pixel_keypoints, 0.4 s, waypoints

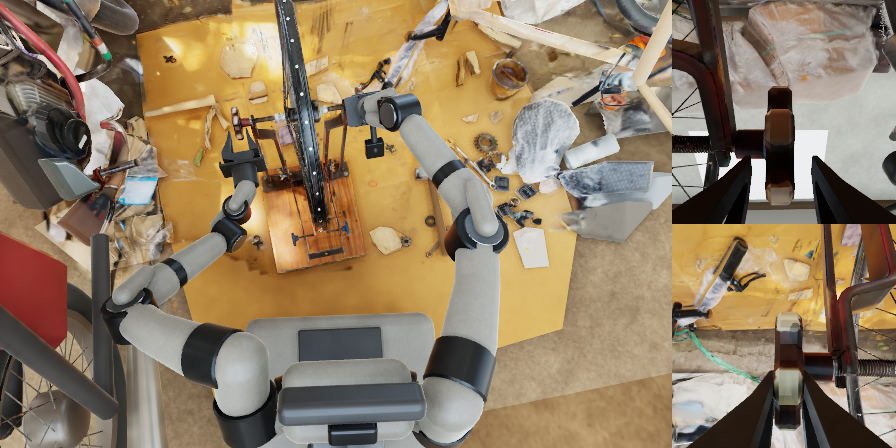R 63 -279 1129, -12 -30 95, -98 18 -6, 16. L -230 -211 1123, -20 -93 31, -98 19 -7, 37. Camera 1359, 1 -32 -95

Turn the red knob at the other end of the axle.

R536330499538320500514326498 L411436500397368501410365499
